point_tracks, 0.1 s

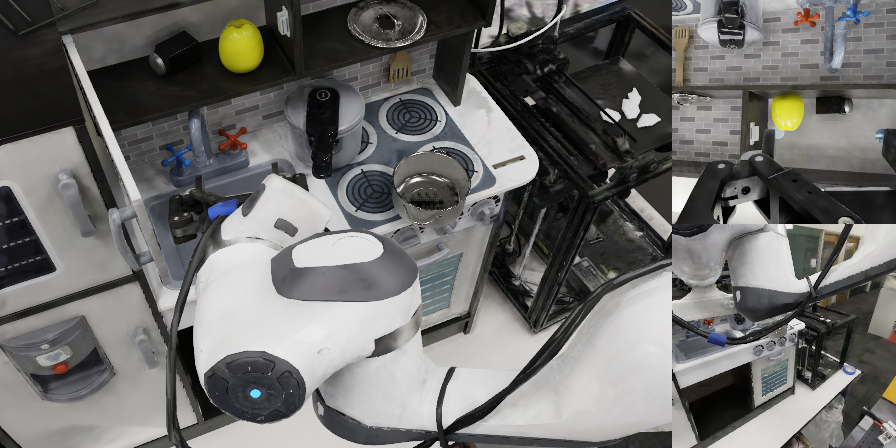R -109 -52 786, -16 -49 86, -98 17 -9, 79. Camera 1399, 0 -60 -80
0: (243.6, 231.3, 0.684)
1: (281.7, 170.3, 0.791)
2: (193.7, 184.7, 0.782)

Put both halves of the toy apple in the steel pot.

0: (259.2, 229.5, 0.690)
1: (295.1, 171.9, 0.799)
2: (207.6, 184.6, 0.788)
